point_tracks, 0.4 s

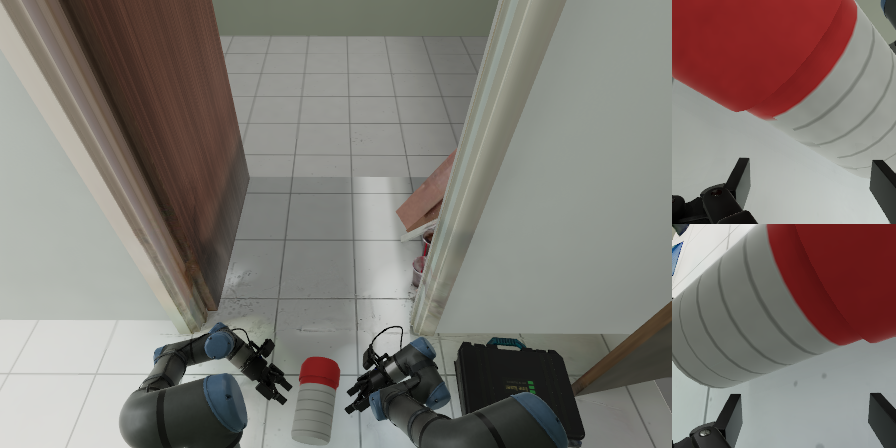R 37 565 1263, -76 62 19, 10 -19 98, 83. L -155 550 1280, 76 65 -1, -9 9 -99, 79. Camera 1373, 0 -67 -74
0: (377.3, 381.9, 1.240)
1: (346.6, 413.0, 1.213)
2: (348.8, 392.7, 1.313)
10: (259.2, 371.0, 1.281)
11: (284.3, 403.6, 1.231)
12: (290.7, 387.7, 1.329)

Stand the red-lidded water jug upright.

0: (370.9, 380.7, 1.242)
1: (340.0, 411.7, 1.215)
2: (342.7, 391.6, 1.315)
10: (265.4, 371.3, 1.278)
11: (290.7, 404.1, 1.228)
12: (296.8, 388.1, 1.326)
